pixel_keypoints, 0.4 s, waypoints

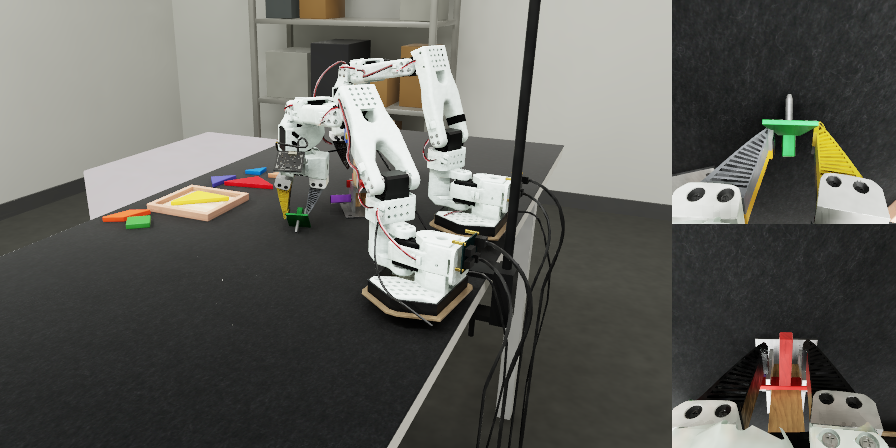R 39 -103 1070, -1 94 34, 99 -5 16, 18. L -62 -25 953, -4 92 40, -99 -9 12, 22. Camera 340, 0 -94 -35

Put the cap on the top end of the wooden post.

R525305499514411501532410500 L459361503443473504472476503
